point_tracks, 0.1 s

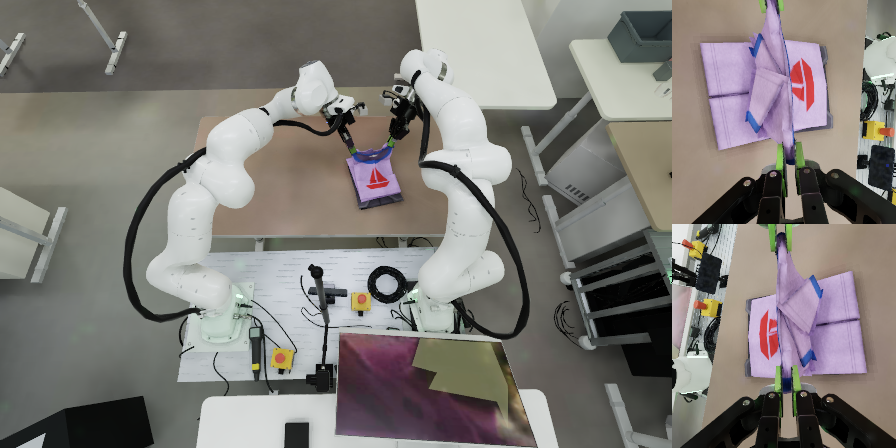R 215 -319 1240, -41 78 47, -20 -58 79, 12. L 64 -288 1222, 44 67 60, 20 58 -79, 12. Camera 1150, 0 -41 -91
0: (406.1, 114.4, 1.184)
1: (391.8, 144.7, 1.228)
2: (389.1, 141.7, 1.253)
10: (339.1, 123.4, 1.150)
11: (353.4, 151.6, 1.210)
12: (351.5, 148.4, 1.235)

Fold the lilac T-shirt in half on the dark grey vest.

0: (403.8, 114.4, 1.204)
1: (389.8, 143.9, 1.249)
2: (388.1, 142.2, 1.266)
10: (338.3, 123.9, 1.172)
11: (352.4, 151.3, 1.232)
12: (351.2, 149.4, 1.248)
